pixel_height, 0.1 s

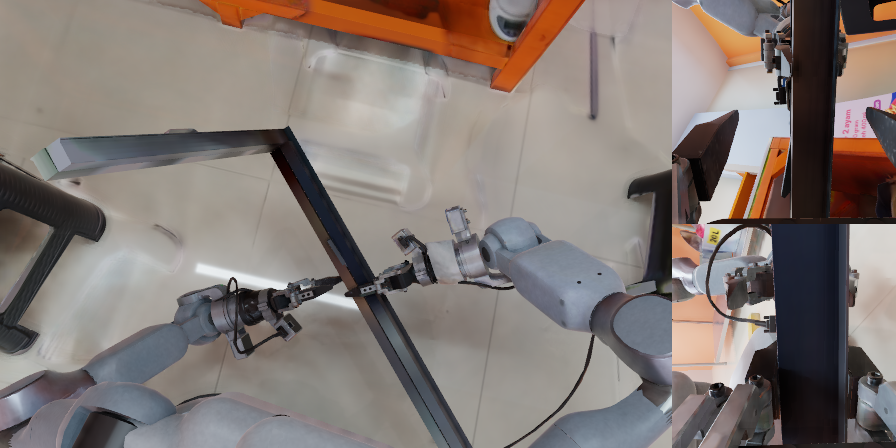R 102 1180 137, -88 42 -23, 33 88 34, 29. L 71 1177 152, 88 -42 21, 34 88 32, 80. Camera 1551, 6 97 22, 100 -6 0

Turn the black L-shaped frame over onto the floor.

R355291360500501497471 L322286363500499500499
